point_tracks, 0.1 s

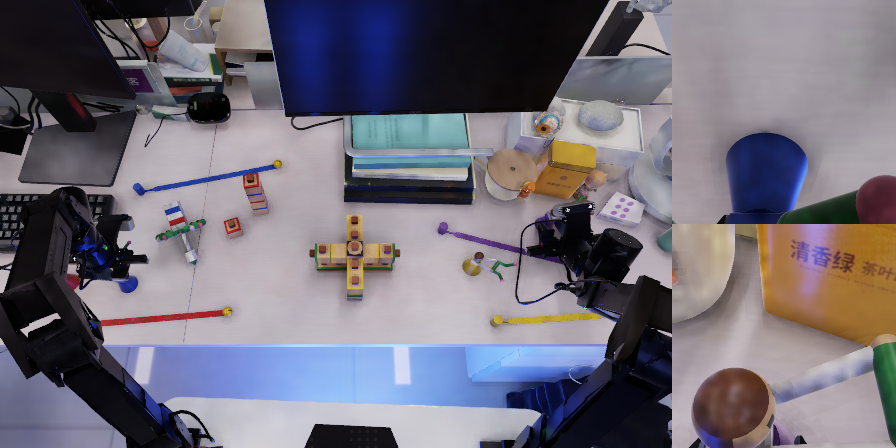R 457 0 1009, -14 -55 82, 98 -17 5, 32. L -441 109 956, 3 51 86, 100 -1 -2, 23. Camera 945, -3 -43 -90
0: (580.3, 258.2, 0.910)
1: (537.2, 226.0, 1.007)
2: (560.4, 221.9, 1.010)
10: (91.4, 250.3, 0.852)
11: (129.8, 277.3, 0.955)
12: (109.0, 277.5, 0.956)

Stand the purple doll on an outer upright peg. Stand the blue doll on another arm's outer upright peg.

0: (582.0, 256.9, 0.903)
1: (541.0, 224.3, 1.000)
2: (558.8, 221.2, 1.003)
10: (89.8, 248.2, 0.842)
11: (125.7, 275.5, 0.945)
12: (111.3, 275.9, 0.946)
